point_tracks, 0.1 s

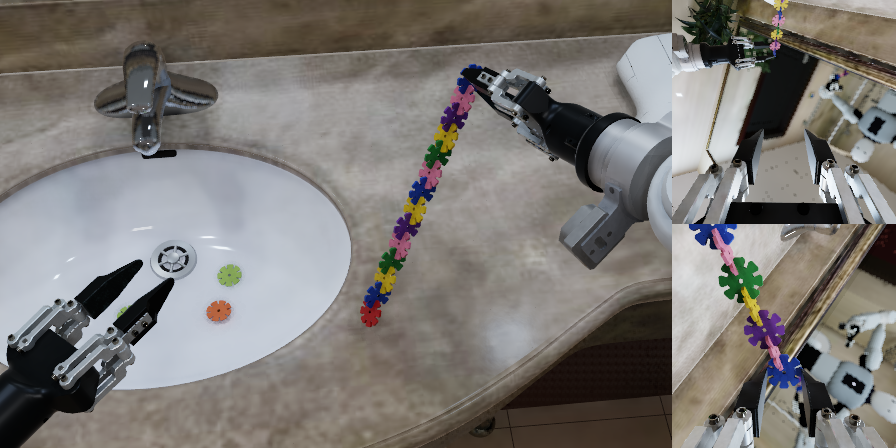R 140 -139 942, -50 -43 75, -58 -48 -66, 31. L -152 45 767, 64 -66 39, -71 -31 63, 44. Camera 963, 0 -52 -85
0: (560.1, 126.5, 0.852)
1: (490.2, 98.5, 0.959)
2: (465.4, 68.7, 0.925)
10: (33.4, 388.7, 0.720)
11: (124.4, 266.4, 0.788)
12: (170.7, 293.9, 0.747)

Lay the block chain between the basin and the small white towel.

0: (579.6, 113.5, 0.870)
1: (508.3, 88.5, 0.976)
2: (491.9, 63.8, 0.952)
10: (32.7, 390.9, 0.725)
11: (122.8, 270.3, 0.794)
12: (169.1, 296.7, 0.753)
